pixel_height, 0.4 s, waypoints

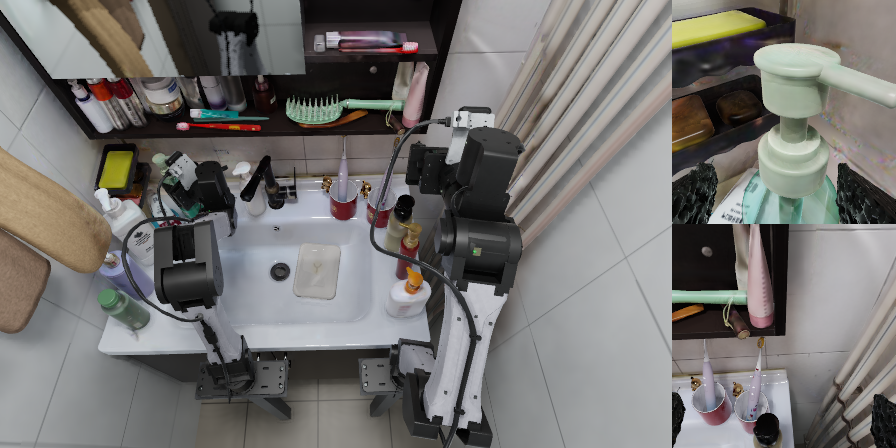R 180 463 429, 6 37 93, 100 0 -7, 94. L -424 750 609, -84 13 53, 52 -4 85, 59. Camera 946, -1 85 53, 100 1 0

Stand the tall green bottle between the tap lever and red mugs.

R447150483500500500500 L168172194499504501501
